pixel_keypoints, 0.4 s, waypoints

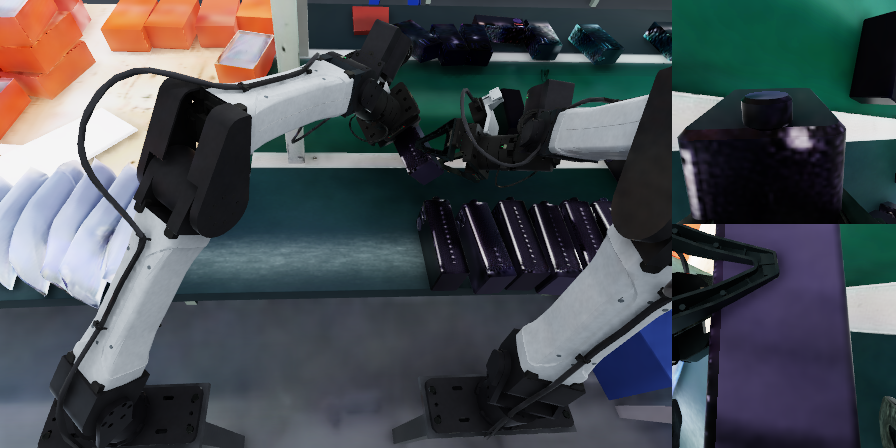R 183 -131 646, -76 -12 63, 61 20 77, 97. L 133 -188 682, 54 5 84, 75 -48 -45, 40. Camera 563, 3 -57 -82

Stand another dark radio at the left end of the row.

R711389418619372423642408433 L532311462562343488553353460
